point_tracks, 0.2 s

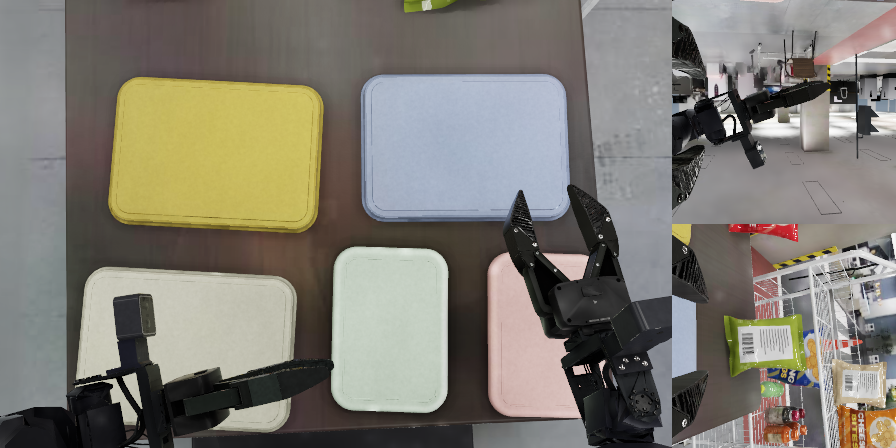R 240 -37 785, -17 -90 40, 98 -11 15, 60. L -10 153 722, 97 -24 -4, -6 -9 -99, 60. Camera 851, 1 -10 -99
0: (577.6, 289.6, 0.736)
1: (512.4, 195.0, 0.779)
2: (577.9, 187.6, 0.791)
10: (217.2, 395.3, 0.727)
11: (324.0, 373.8, 0.683)
12: (329.5, 364.4, 0.762)

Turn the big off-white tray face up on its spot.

0: (533.2, 316.0, 0.745)
1: (480.6, 227.2, 0.805)
2: (511.0, 224.6, 0.815)
10: (171.7, 400.6, 0.747)
11: (275.4, 368.0, 0.720)
12: (276.6, 357.4, 0.794)
